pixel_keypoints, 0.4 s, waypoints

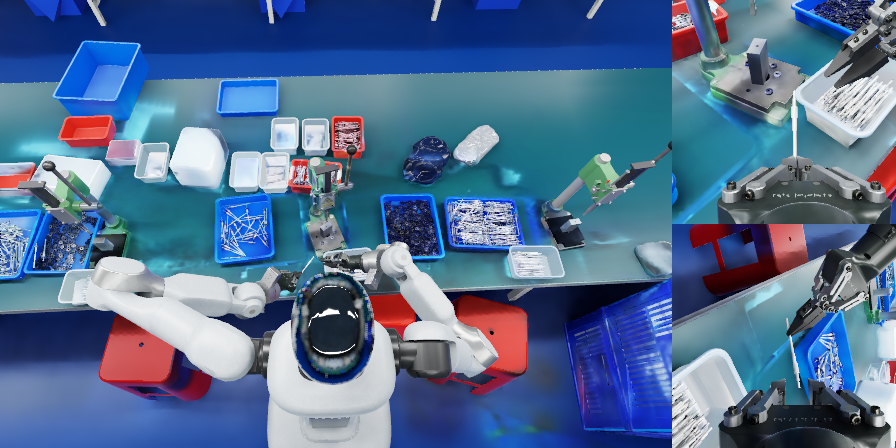R -45 136 1350, -80 6 59, -51 -58 -63, 23. L -129 180 1380, 44 -15 88, 76 58 -28, 2. Camera 1407, 2 -47 -88

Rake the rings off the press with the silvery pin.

R511554506487559504481553508 L446587500466574501464572499
